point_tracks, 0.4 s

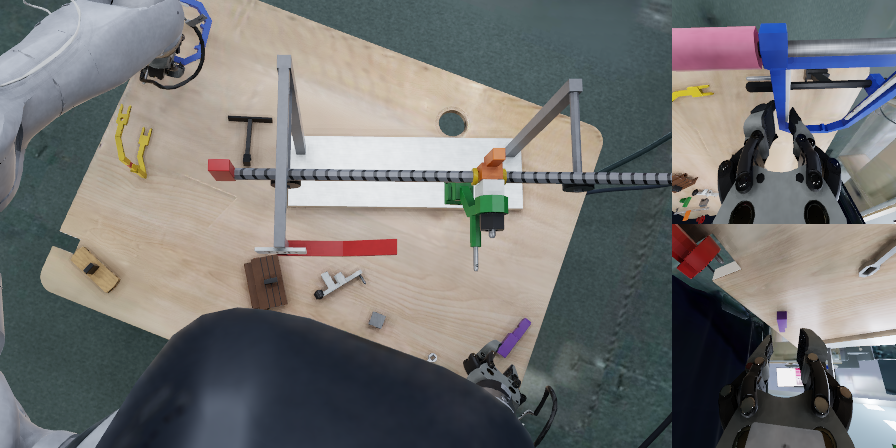R 250 212 1014, 32 -25 91, -77 -63 10, 34. L -272 -275 1081, -12 -1 99, 25 -97 2, 15. Camera 1092, 0 -16 -99
0: (490.0, 400.3, 0.904)
1: (512.5, 373.1, 1.011)
2: (484.4, 350.4, 1.017)
10: (159.3, 36.8, 0.962)
11: (172.7, 46.4, 1.082)
12: (167.3, 66.7, 1.081)

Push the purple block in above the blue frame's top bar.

0: (490.1, 400.2, 0.904)
1: (512.3, 372.8, 1.011)
2: (484.7, 350.5, 1.017)
10: (158.5, 33.6, 0.955)
11: (171.4, 47.6, 1.075)
12: (168.3, 59.5, 1.074)
